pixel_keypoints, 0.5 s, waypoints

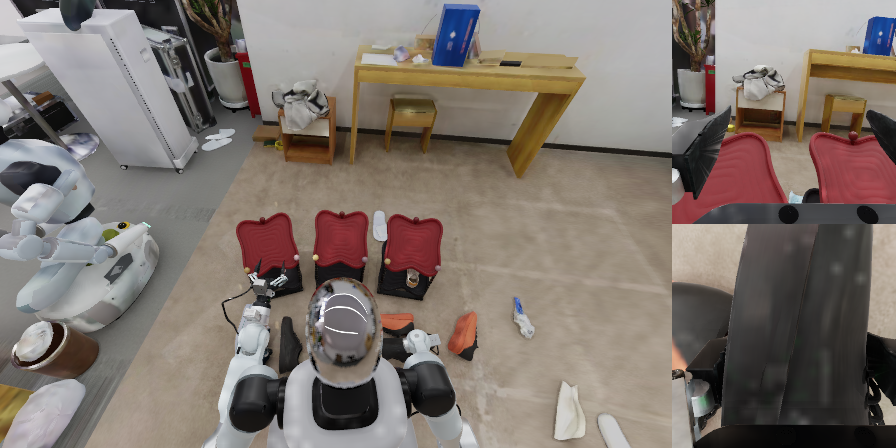R 399 608 1410, 22 43 88, 19 86 -47, 75. L -253 142 1130, 11 -87 47, 99 5 -14, 94. Camera 1557, 0 -64 -77

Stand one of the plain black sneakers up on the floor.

R591688486590688475597704481
